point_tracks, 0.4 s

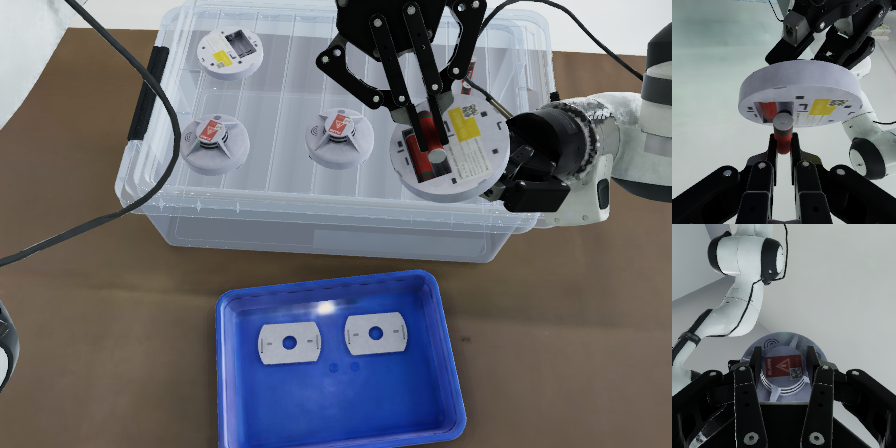R 98 -47 552, -76 21 -62, 59 64 -50, 45. L 72 -71 491, 33 92 22, 94 -30 -15, 13. Camera 910, -1 -50 -87
0: (528.5, 150.7, 0.626)
1: (424.9, 148.6, 0.568)
2: (475.7, 193.4, 0.535)
10: (380.9, -24.0, 0.465)
11: (450.7, 125.0, 0.488)
12: (409.3, 139.0, 0.493)

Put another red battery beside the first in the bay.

0: (528.7, 150.8, 0.626)
1: (440.1, 161.6, 0.558)
2: (459.7, 178.8, 0.545)
10: (382.9, -11.3, 0.477)
11: (443.4, 135.8, 0.502)
12: (418.9, 144.1, 0.505)
